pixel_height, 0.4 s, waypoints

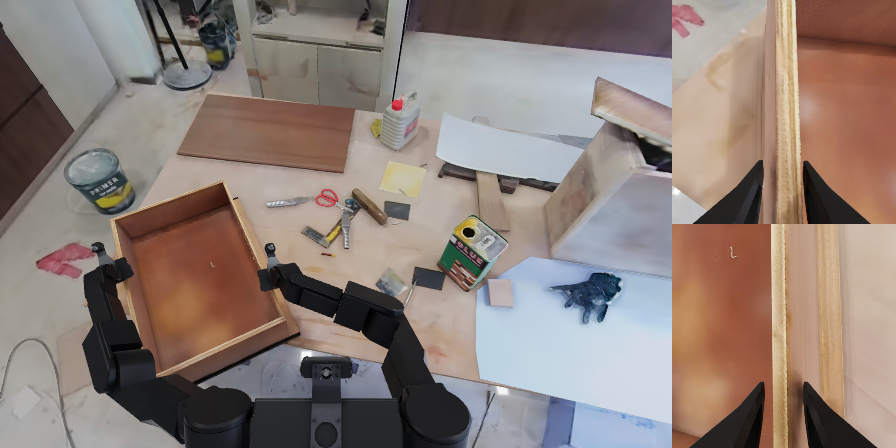R -220 1144 564, -49 82 28, 84 36 40, 29. L -691 1146 604, -12 80 59, 89 -18 42, 29. Camera 1278, 0 82 57, 100 -1 0

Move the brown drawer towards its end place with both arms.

R266280137500499499501 L123268137501500500502
